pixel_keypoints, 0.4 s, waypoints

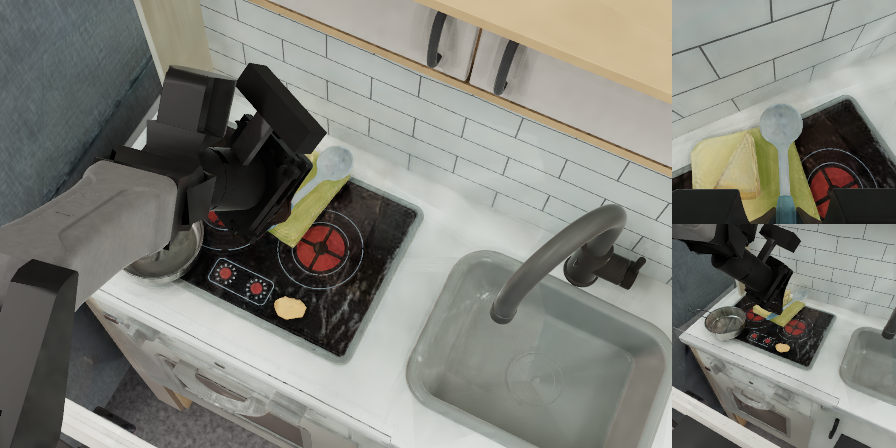R -64 -15 910, 55 -5 84, 61 71 -36, 15. Camera 856, 0 -41 -91

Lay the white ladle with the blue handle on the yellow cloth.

R359492510430475506442495512
